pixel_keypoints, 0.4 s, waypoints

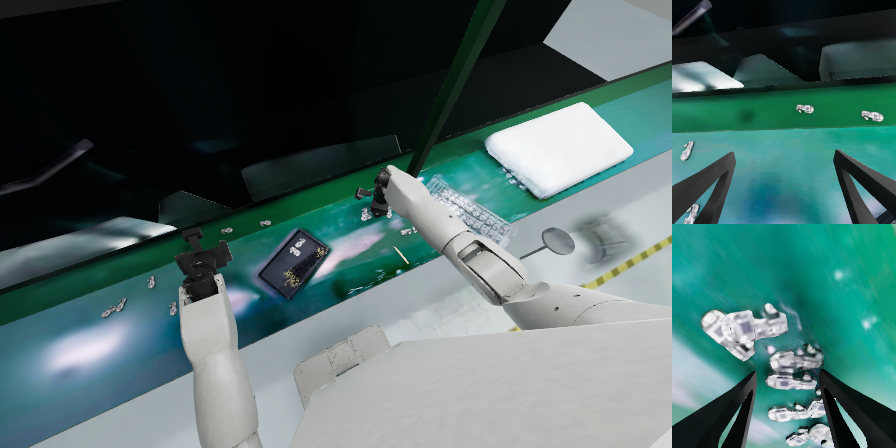R 178 -60 1007, -2 47 88, 25 -85 46, 57. L -408 79 746, -42 -34 84, 90 -29 32, 89. Base. Head -25 62. Camera 875, 2 -46 -89

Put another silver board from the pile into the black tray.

R547454501540489503543470498 L369565500 B500500500 E500499
